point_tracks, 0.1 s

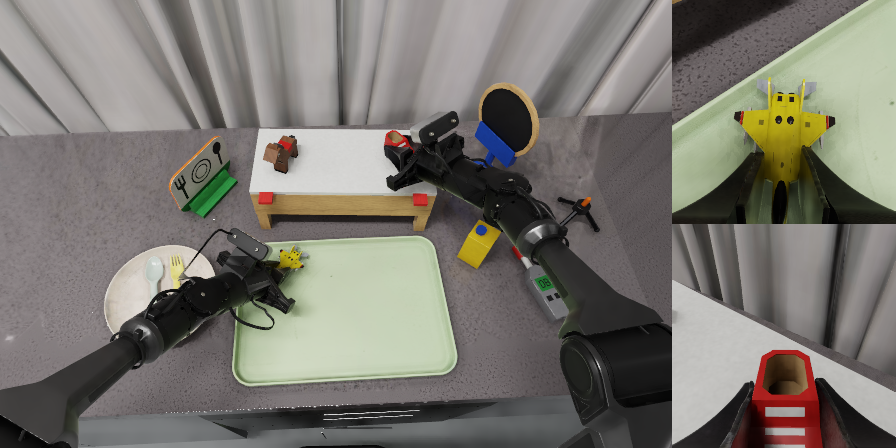R 109 -137 731, -59 -46 67, 79 -52 33, 30. L -106 90 766, 42 -11 90, 81 50 -31, 18. Camera 722, -1 -53 -85
0: (450.5, 172.2, 0.652)
1: (387.4, 152.9, 0.723)
2: (408.3, 139.9, 0.740)
10: (236.9, 289.2, 0.657)
11: (286.2, 278.4, 0.760)
12: (270.3, 267.1, 0.772)

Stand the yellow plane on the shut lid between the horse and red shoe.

0: (448.5, 178.1, 0.664)
1: (388.0, 158.1, 0.737)
2: (406.2, 146.7, 0.752)
10: (236.0, 285.2, 0.646)
11: (285.3, 274.2, 0.748)
12: (271.2, 264.2, 0.759)
